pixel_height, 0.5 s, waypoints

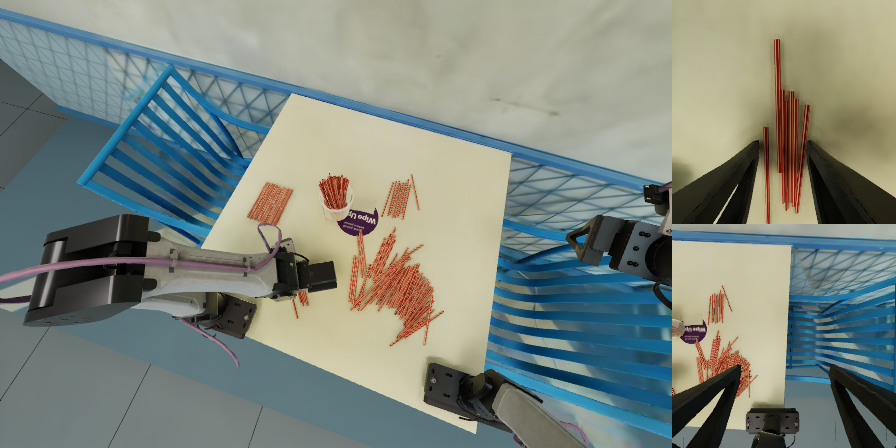R 421 381 118, 14 89 44, 96 -1 -29, 90. L -114 685 125, -8 97 24, 95 0 33, 47. Camera 699, 0 93 38, 100 0 0

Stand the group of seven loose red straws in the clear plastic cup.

R607246317 L293278009500501501487
